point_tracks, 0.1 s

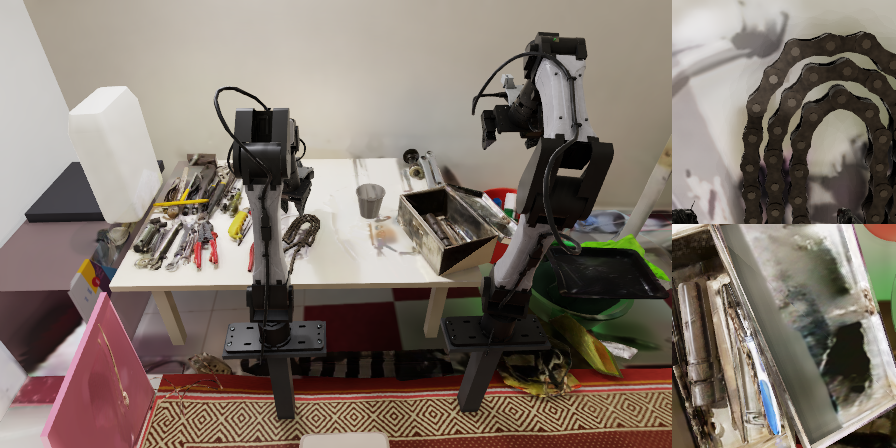R 374 -176 917, 0 42 91, 100 -1 0, 94. L -114 -38 1133, 7 70 71, 94 20 -28, 44. Camera 730, 0 -78 -62
0: (529.5, 106.7, 0.809)
1: (480.6, 143.8, 0.917)
2: (532.4, 143.5, 0.918)
10: (287.3, 175.5, 1.047)
11: (304.8, 212.3, 1.124)
12: (283.1, 207.8, 1.142)

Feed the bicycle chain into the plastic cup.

10: (287.9, 176.9, 1.050)
11: (304.5, 214.3, 1.125)
12: (282.9, 209.8, 1.142)
